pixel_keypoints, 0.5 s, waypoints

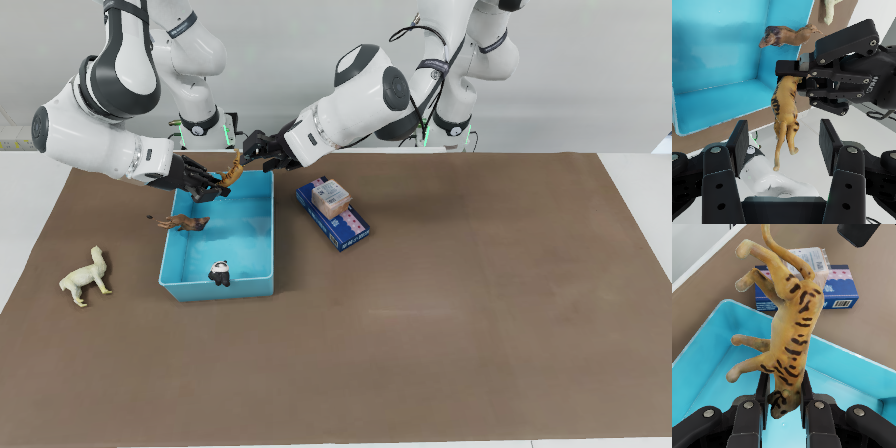R -252 -79 882, 60 19 78, 50 67 -55, 24. L -166 -125 820, -75 24 61, -65 -17 -74, 56. Camera 873, 3 -59 -81

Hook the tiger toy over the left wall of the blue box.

R337432498385450489389457504 L461376502408402506435416500
